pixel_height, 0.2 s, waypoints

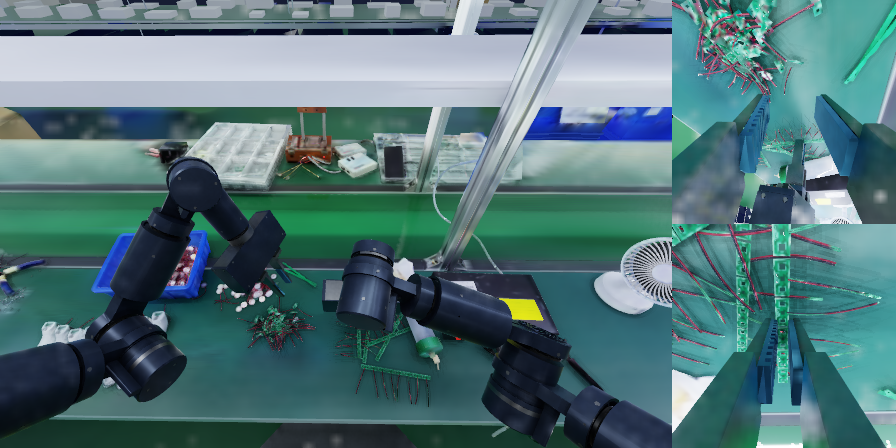R 51 621 293, -1 99 17, -100 -1 3, 7. L -125 548 328, 39 91 -14, 32 1 95, 31. Base. Head 0 46. Camera 651, 0 72 69, 100 1 0

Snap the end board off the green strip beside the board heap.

R359313040500471503493 L293288104501498504499 B500500500
